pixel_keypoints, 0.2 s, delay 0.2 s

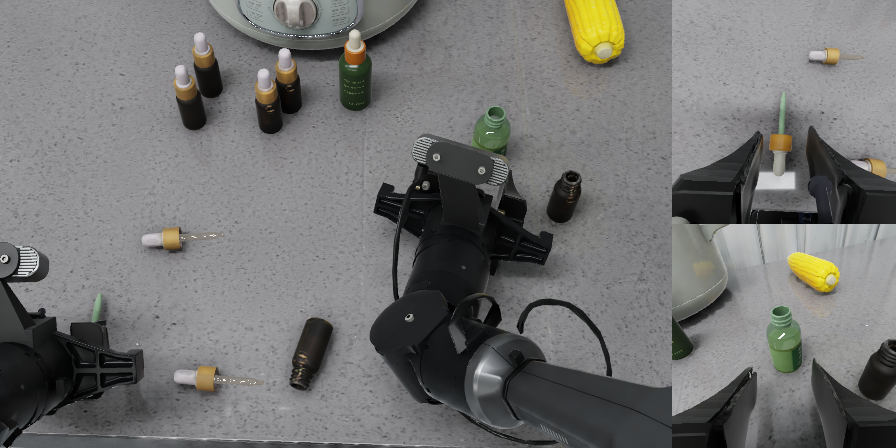R 124 -41 784, 28 -58 77, 95 30 -12, 42. L -203 92 689, 6 -10 99, 100 -3 -7, 33. Camera 690, -2 -51 -86

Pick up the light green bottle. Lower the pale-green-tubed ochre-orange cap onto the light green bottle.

R618545500610393491684420485 L179744514275685513203686511
